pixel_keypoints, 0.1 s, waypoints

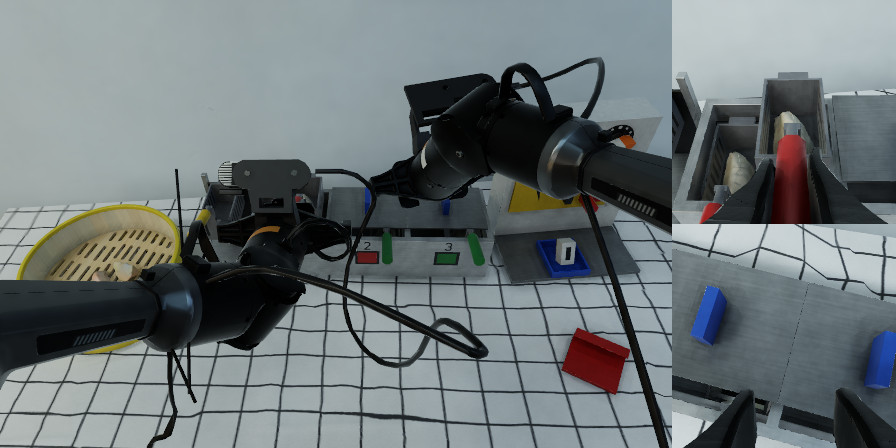R 105 -42 624, -7 18 98, 98 -19 11, 33. L -51 -18 599, 7 -35 94, 100 0 -7, 13. Camera 564, -5 -71 -70

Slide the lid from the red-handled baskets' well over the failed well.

R609408500564455500599445499 L441536500467479500451479499
